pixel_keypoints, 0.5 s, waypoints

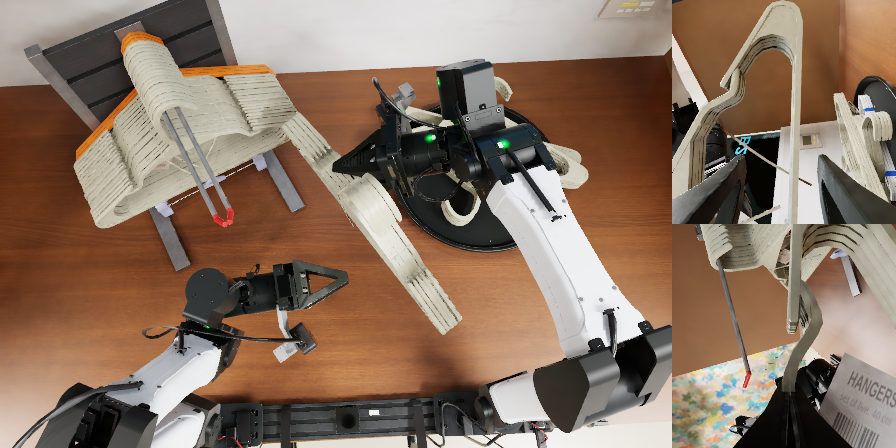R 8 -77 632, -94 12 32, 34 47 82, 4. L 5 83 693, 98 -17 0, 4 20 98, 46. Camera 900, -1 -36 -93

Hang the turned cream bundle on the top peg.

R597391469504407464508418461 L434598504513582499513583504
